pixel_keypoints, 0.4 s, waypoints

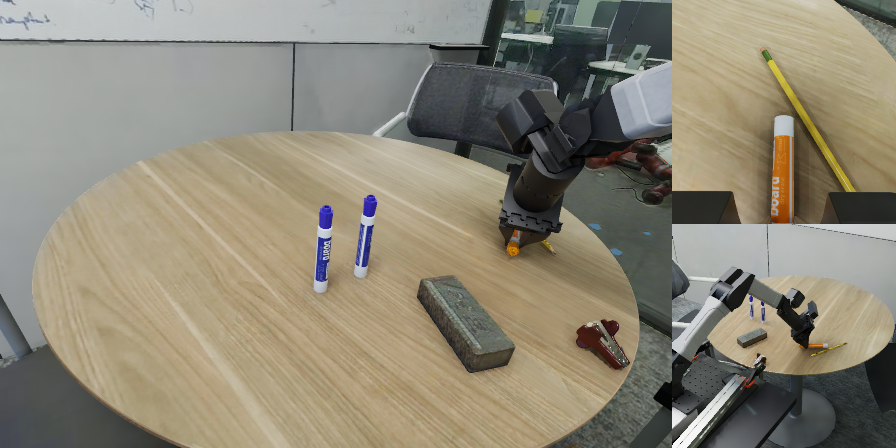R 283 28 629, 19 35 92, 92 26 -29, 15. Camera 334, 8 -86 -51

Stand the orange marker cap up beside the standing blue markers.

R708383420661451427673462434
